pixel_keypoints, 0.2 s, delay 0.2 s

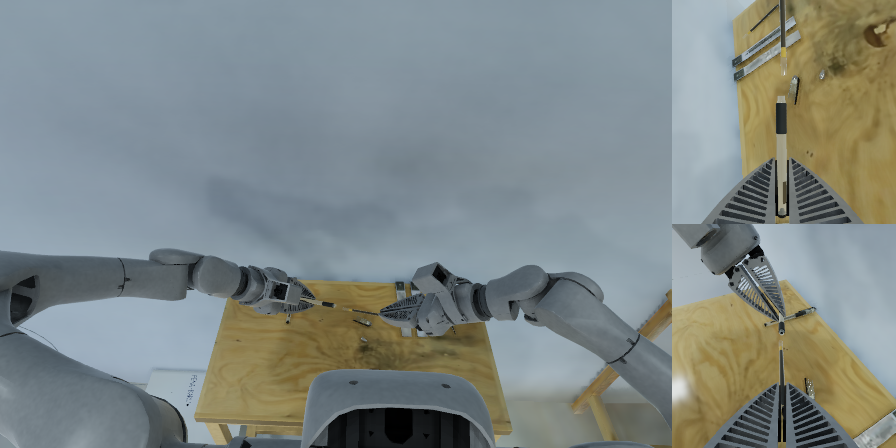R 110 201 936, -64 26 72, 47 -61 64, 3. L -67 189 1039, 54 30 79, -20 95 -22, 9. Camera 946, 2 -72 -69

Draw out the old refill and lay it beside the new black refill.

R592628499547640501550633496 L442602500472621501474608499
